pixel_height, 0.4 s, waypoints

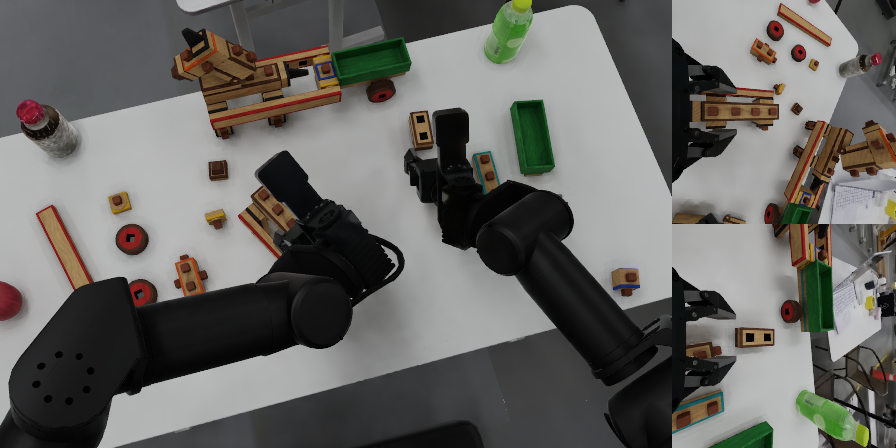R 157 989 406, -10 71 70, 99 0 13, 49. L -55 876 251, -35 86 38, 72 -1 69, 49. Camera 1045, 0 96 28, 100 0 0

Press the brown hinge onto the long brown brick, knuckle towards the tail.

R428153052500500500501 L298226168500500500501
